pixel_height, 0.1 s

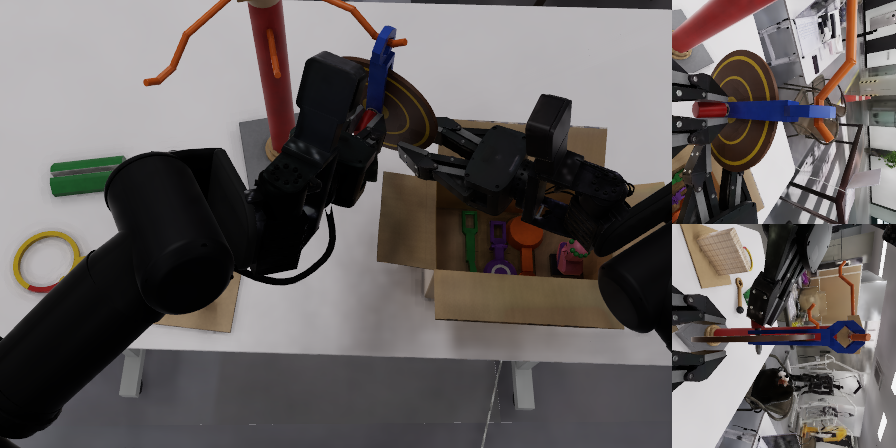R 95 657 396, -84 21 50, 51 0 86, 29. L 31 617 394, 39 50 77, 89 0 -45, 18. Camera 861, 0 91 40, 100 0 0

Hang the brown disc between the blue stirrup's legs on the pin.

R441150210500500500501 L364125244500500500482
